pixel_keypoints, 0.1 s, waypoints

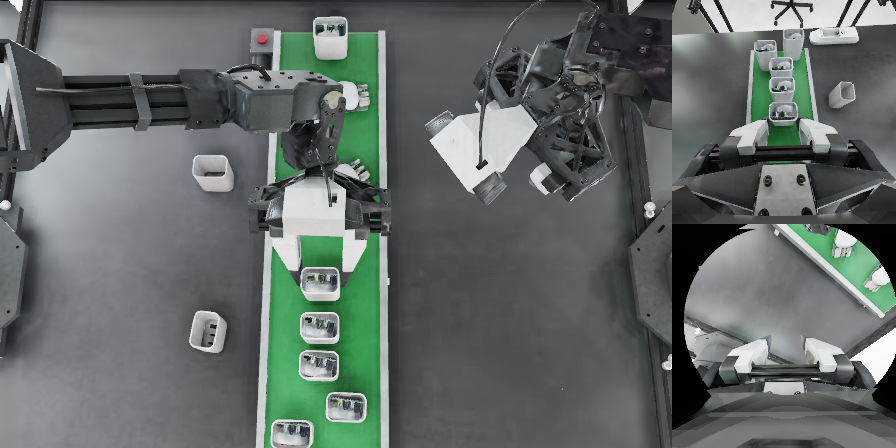R 195 -73 711, 2 27 96, -55 -80 24, 55. L -17 60 758, 0 87 50, -100 -2 4, 42. Camera 817, -2 -28 -96

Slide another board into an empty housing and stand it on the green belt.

R713323499702440499657354499 L483443505475584502492584504
